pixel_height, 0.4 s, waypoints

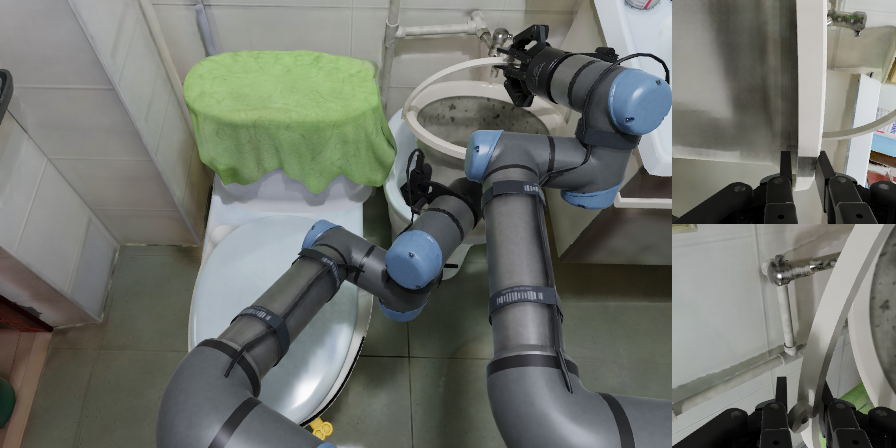R 296 678 692, -30 52 80, -5 82 -56, 21. L 288 773 533, 59 28 76, 3 -95 32, 18. Camera 1523, 0 88 47, 100 0 0

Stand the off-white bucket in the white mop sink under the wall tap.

R498043829501500500480 L490151719507500500482
